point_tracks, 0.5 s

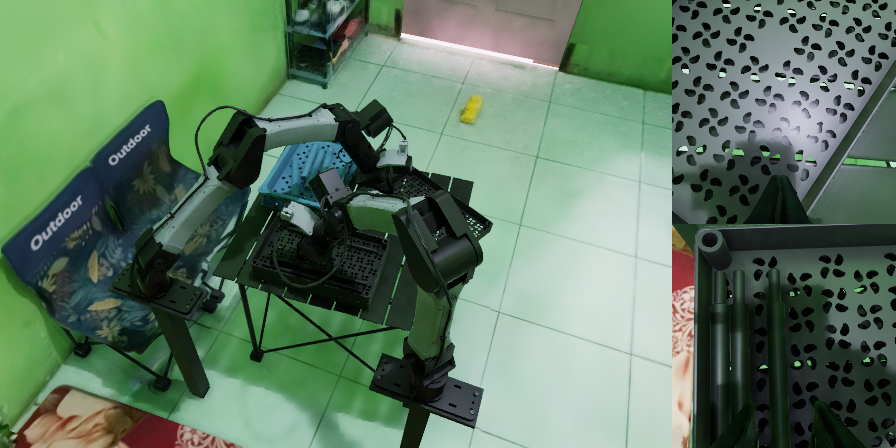R -73 60 1199, -53 41 74, 34 -70 63, 26. L 131 -83 1345, 55 64 54, -21 72 -66, 0. Camera 1034, 0 -66 -75
0: (331.3, 229.8, 1.109)
1: (298.7, 259.3, 1.184)
2: (306.7, 244.0, 1.213)
10: (363.8, 155.7, 1.281)
11: (388.5, 193.2, 1.339)
12: (389.7, 187.6, 1.352)

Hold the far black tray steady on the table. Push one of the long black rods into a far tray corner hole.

0: (329.0, 229.7, 1.110)
1: (295.6, 258.6, 1.184)
2: (303.0, 243.3, 1.212)
10: (366.7, 161.2, 1.294)
11: (392.6, 198.0, 1.347)
12: (394.1, 192.4, 1.360)
